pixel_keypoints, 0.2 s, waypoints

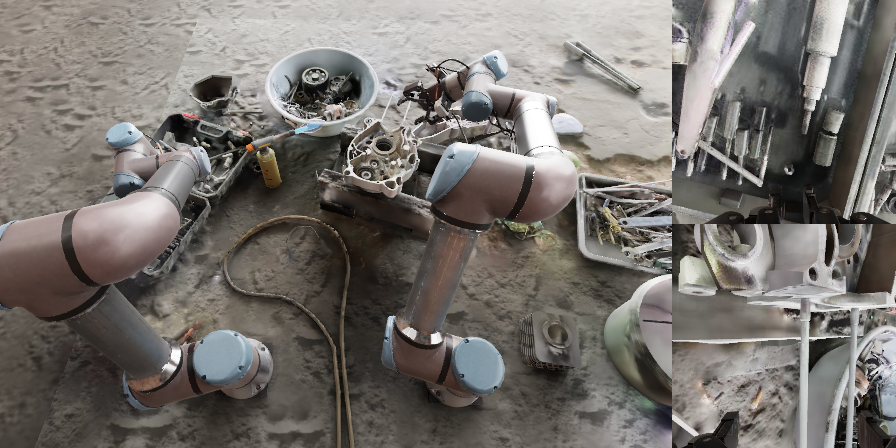R 233 -367 1157, -62 17 77, -71 -54 -46, 88. L -480 -65 1123, 15 50 85, 17 -86 47, 18. Camera 1028, -1 -49 -87

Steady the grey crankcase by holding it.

R599310499576344491563324507 L330436500356455508347485491
